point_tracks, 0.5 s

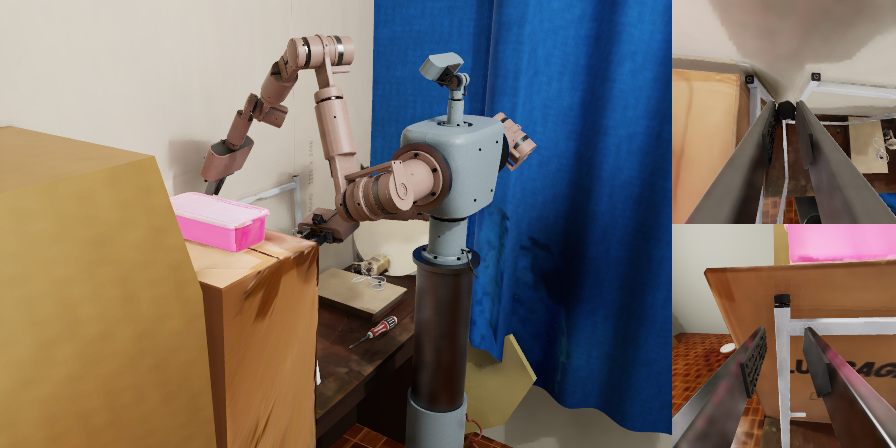R -88 64 1657, -49 44 -75, -86 -15 48, 34. L -357 -95 1784, -42 66 63, 55 -36 75, 18. Camera 1089, 0 -94 -34
0: (325.8, 227.8, 1.747)
1: (311.7, 249.5, 1.644)
2: (294.7, 246.0, 1.670)
10: (225.3, 161.4, 1.709)
11: (216.9, 189.2, 1.798)
12: (207.8, 193.4, 1.770)

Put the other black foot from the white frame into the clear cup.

0: (322.6, 215.4, 1.718)
1: (308.4, 236.8, 1.615)
2: (291.1, 233.4, 1.641)
10: (225.3, 161.4, 1.709)
11: (216.3, 189.5, 1.796)
12: (208.4, 193.1, 1.772)
